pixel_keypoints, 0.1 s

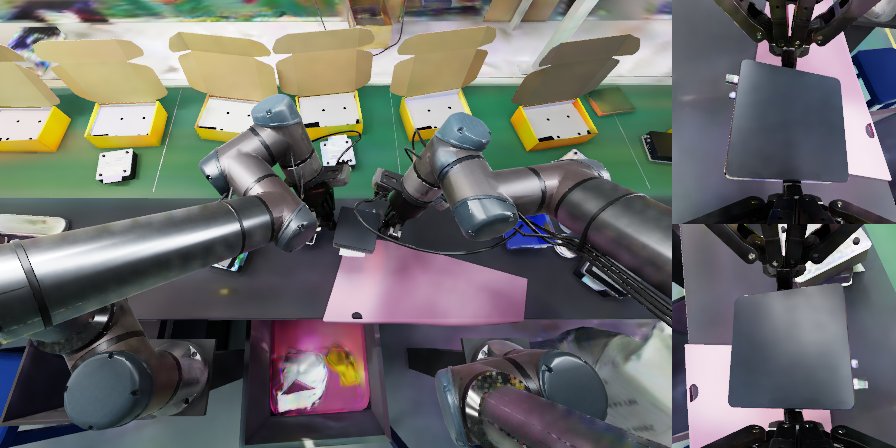R 112 21 678, -29 54 79, 23 -76 61, 0. L -10 5 689, 31 64 70, -21 76 -61, 0. Camera 750, 0 -39 -92

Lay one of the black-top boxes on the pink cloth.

R580475499554522503554515496 L491458500507513502509508495
